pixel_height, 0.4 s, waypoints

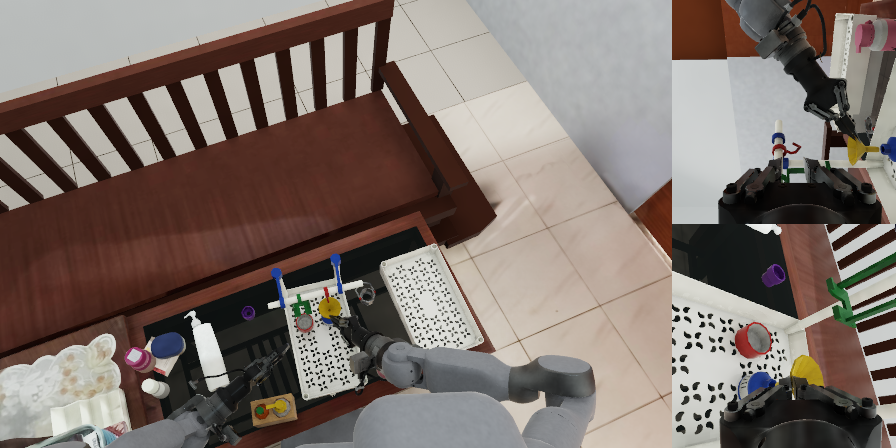R -29 1345 369, -58 59 56, -8 -73 68, 2. L -140 1218 256, 74 0 67, 0 100 0, 23. Camera 1461, -1 90 44, 100 1 0

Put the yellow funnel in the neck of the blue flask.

R330318113502500494498 L285348244500500500501
